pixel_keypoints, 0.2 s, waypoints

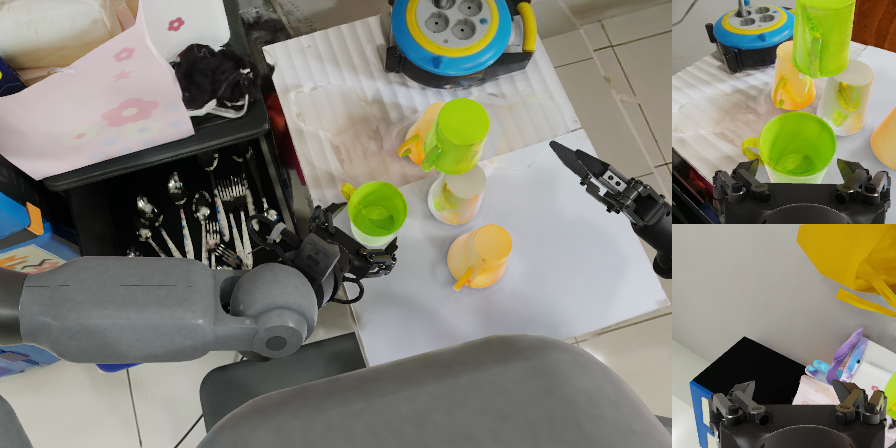R 258 -83 727, -80 -59 -13, 2 -23 97, 88. L 49 -2 947, 41 -37 83, 81 56 -16, 89. Camera 982, 0 -28 -96

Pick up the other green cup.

R807485498744399497713382504 L506537523570521521507458521
